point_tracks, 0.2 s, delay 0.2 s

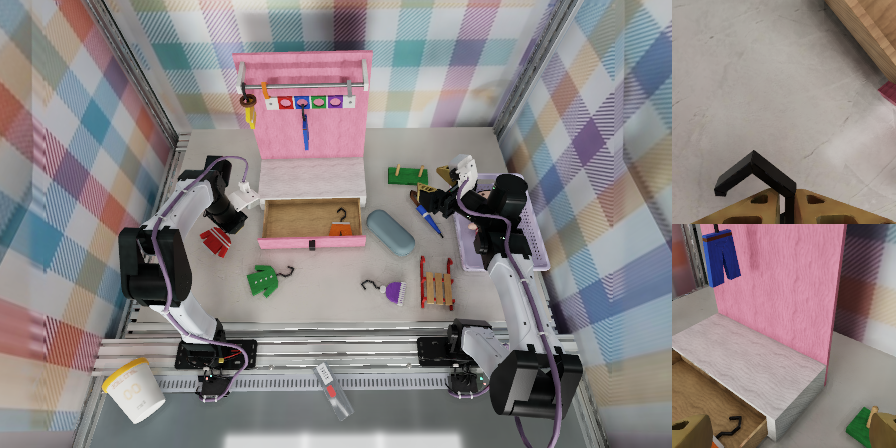R 216 -101 808, -64 -56 53, 76 -56 32, 61. L -284 6 990, 4 40 92, 75 59 -29, 5. Camera 954, -1 -50 -87
0: (474.6, 208.0, 0.744)
1: (418.1, 189.5, 0.795)
2: (442.2, 170.8, 0.821)
10: (219.8, 207.3, 0.879)
11: (237.6, 228.9, 0.986)
12: (231.6, 223.5, 0.993)

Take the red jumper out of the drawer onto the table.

0: (474.6, 208.1, 0.745)
1: (418.2, 189.4, 0.796)
2: (442.0, 171.0, 0.821)
10: (216.6, 205.1, 0.907)
11: (233.3, 224.6, 1.016)
12: (228.0, 221.1, 1.020)
